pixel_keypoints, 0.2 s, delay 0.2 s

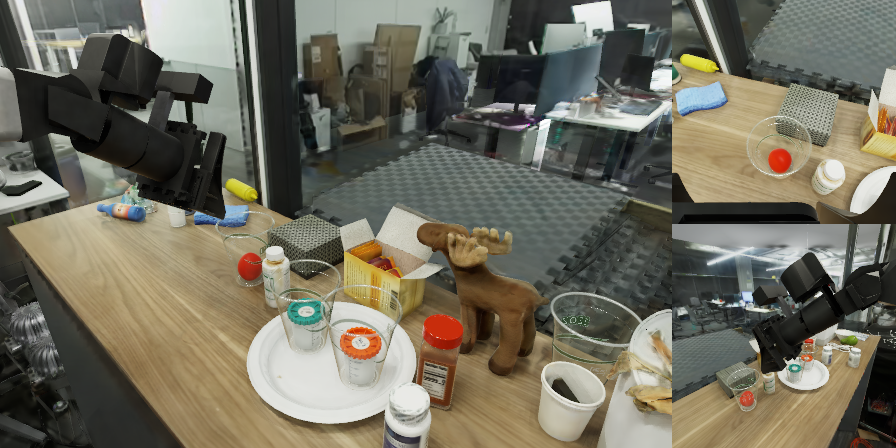R -186 -20 600, 36 18 91, 90 20 -39, 56. Camera 426, 0 -89 -45

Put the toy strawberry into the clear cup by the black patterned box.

R263412272329467324384495280
